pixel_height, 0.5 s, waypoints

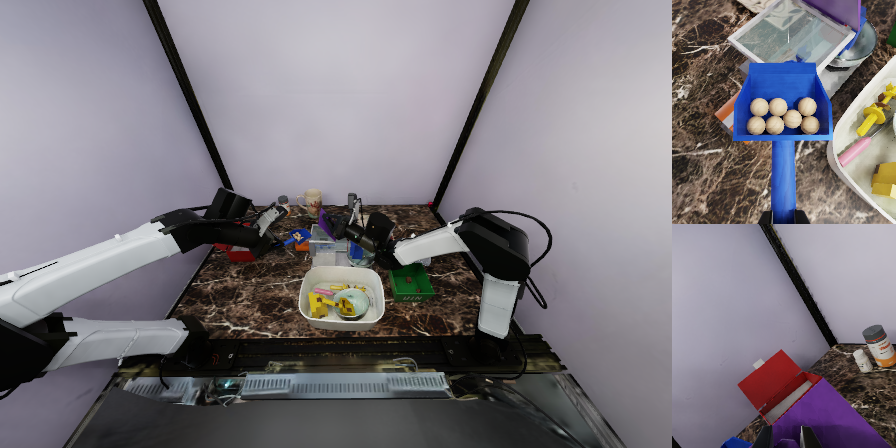R -32 394 497, -81 -14 57, 43 52 74, 16. L -177 426 403, 54 71 44, 64 -1 -77, 12. Camera 643, 0 65 76, 100 0 0

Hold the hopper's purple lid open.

R329216252502497515495 L287239221499501504488
